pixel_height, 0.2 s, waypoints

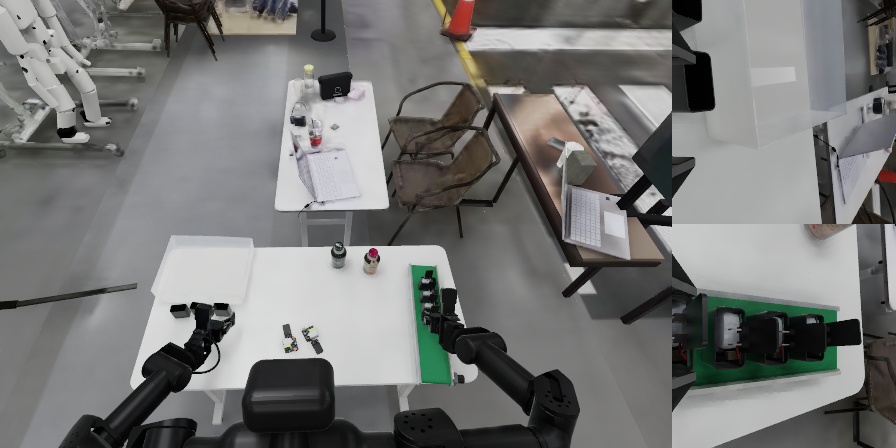R 378 1187 533, 3 78 63, 100 0 -5, 56. L -372 1224 548, 13 51 85, 99 1 -16, 70. Camera 1307, 2 78 62, 100 -3 0

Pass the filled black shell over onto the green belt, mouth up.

R434318108499501500459 L221314080500495499501
